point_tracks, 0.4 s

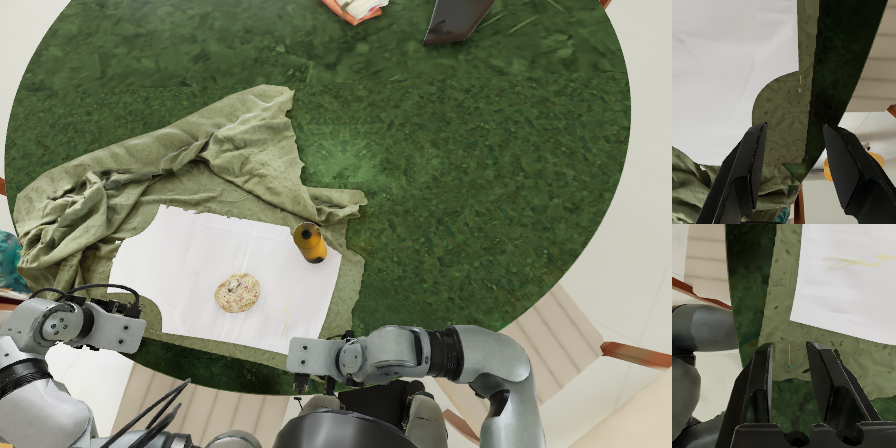R -25 241 630, -44 34 83, 13 -89 43, 23. L -372 180 641, 11 30 95, -23 93 -27, 40. Camera 712, -9 -36 -93
0: (354.6, 360.9, 0.530)
1: (319.7, 376.1, 0.621)
2: (323.3, 349.7, 0.640)
10: (71.4, 322.6, 0.527)
11: (119.1, 343.0, 0.633)
12: (132.2, 308.8, 0.649)

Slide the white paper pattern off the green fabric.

0: (322.6, 357.1, 0.537)
1: (288.7, 369.7, 0.627)
2: (294.6, 340.1, 0.646)
10: (71.5, 322.6, 0.527)
11: (119.0, 343.2, 0.632)
12: (132.2, 308.6, 0.649)
